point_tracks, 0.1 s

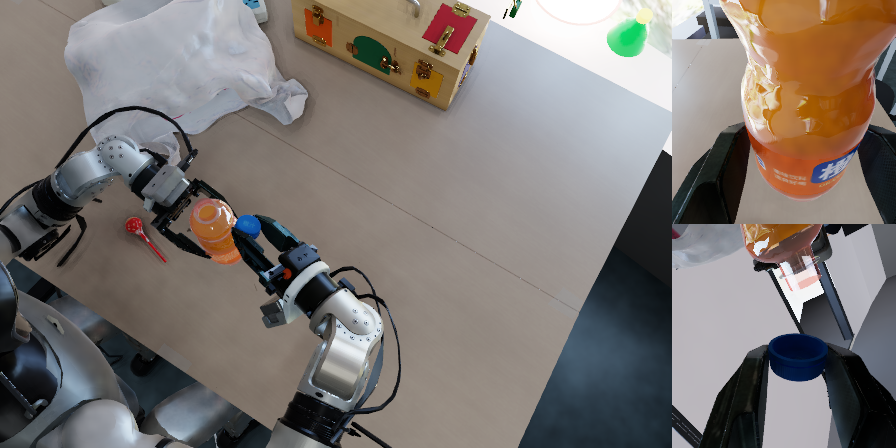R -100 5 731, -70 -64 33, -67 40 -63, 30. L -160 16 864, 79 61 4, -58 77 -27, 58. Camera 971, 0 -30 -95
0: (321.2, 298.8, 0.692)
1: (265.6, 220.1, 0.747)
2: (233.4, 237.5, 0.716)
10: (148.4, 181.7, 0.860)
11: (200.6, 257.8, 0.854)
12: (236.5, 213.7, 0.875)

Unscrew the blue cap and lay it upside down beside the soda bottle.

0: (316.7, 322.7, 0.702)
1: (260.1, 245.5, 0.753)
2: (249.3, 246.5, 0.736)
10: (140.8, 196.4, 0.870)
11: (205.9, 256.2, 0.872)
12: (221.6, 234.1, 0.881)
